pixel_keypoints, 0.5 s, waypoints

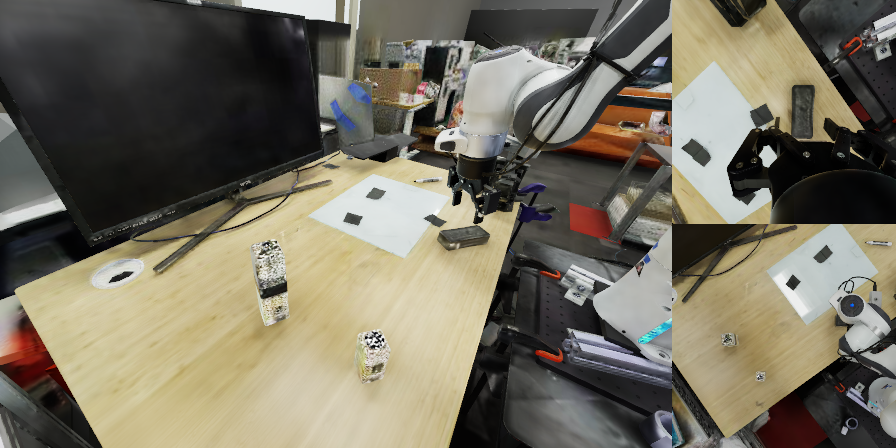R 327 -29 677, 16 77 62, 28 57 -77, 78. Camera 424, 5 -83 -56

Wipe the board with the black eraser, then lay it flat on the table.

R639416482619466487648499474
